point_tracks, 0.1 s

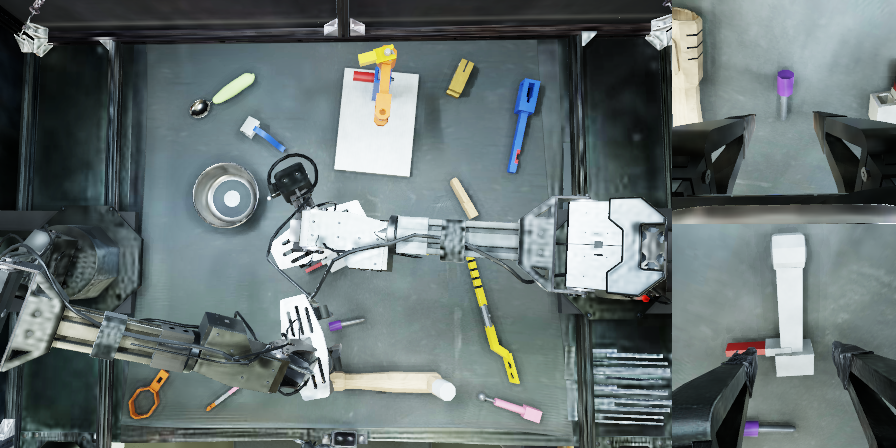R -20 32 788, 3 9 100, 90 -45 2, 45. L -8 181 770, 29 2 96, -25 -96 9, 44. Camera 855, -2 -8 -100
0: (320.0, 238.1, 0.669)
1: (307.3, 250.9, 0.788)
2: (341.3, 234.0, 0.789)
10: (305.6, 349.7, 0.656)
11: (326.5, 313.6, 0.773)
12: (336.0, 351.1, 0.767)

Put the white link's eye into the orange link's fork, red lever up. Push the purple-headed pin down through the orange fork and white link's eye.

0: (320.0, 238.2, 0.669)
1: (306.9, 251.2, 0.788)
2: (341.5, 234.0, 0.789)
10: (303.9, 349.3, 0.663)
11: (322.4, 312.3, 0.781)
12: (331.8, 349.9, 0.777)
